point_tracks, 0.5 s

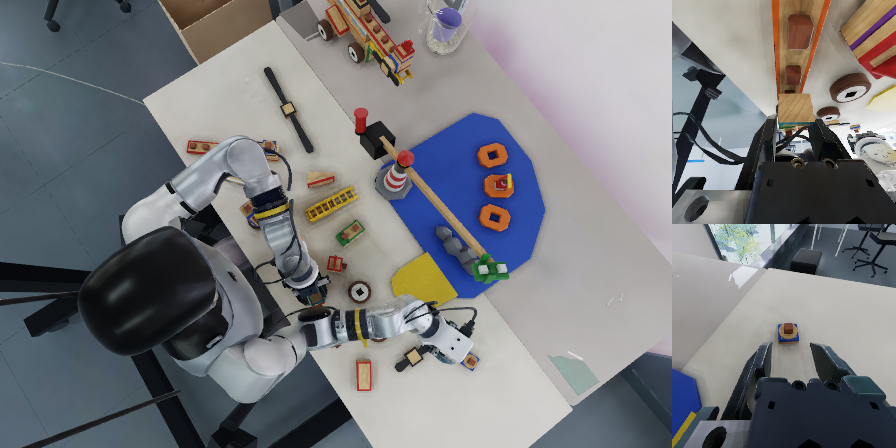R 260 272 822, 69 60 40, -61 78 -14, 42. L -42 156 820, 23 63 74, 93 -37 2, 31. Camera 900, 0 -19 -98
0: (424.3, 323.1, 0.774)
1: (466.1, 339.2, 0.826)
2: (449.7, 363.4, 0.818)
10: (299.3, 266.5, 0.731)
11: (327.3, 293.0, 0.821)
12: (305.1, 301.8, 0.820)

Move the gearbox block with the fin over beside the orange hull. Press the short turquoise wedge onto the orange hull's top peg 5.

0: (424.4, 323.1, 0.774)
1: (466.3, 339.0, 0.826)
2: (449.5, 363.7, 0.817)
10: (297.6, 266.8, 0.736)
11: (318.3, 296.6, 0.824)
12: (309.6, 300.0, 0.824)
